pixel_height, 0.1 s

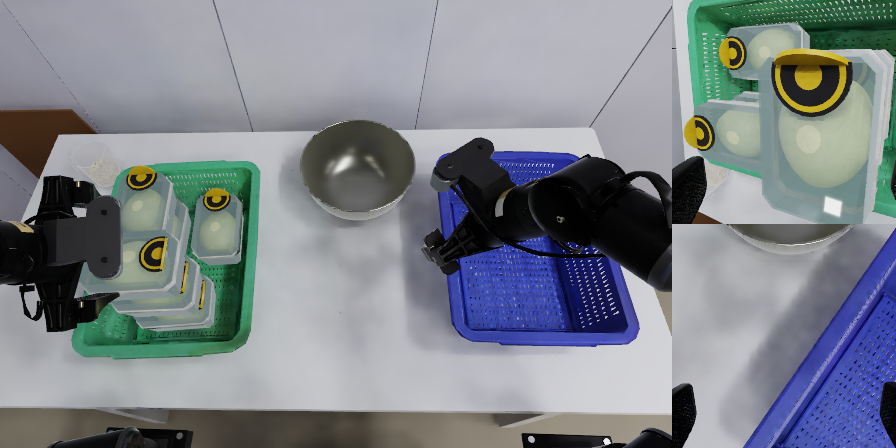R 150 523 283, -23 91 34, 83 0 56, 100. L -298 457 230, 9 89 46, 4 46 -89, 100. Camera 728, -3 87 50, 100 4 0

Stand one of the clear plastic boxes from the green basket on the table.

R460232206 L124260230477501501500
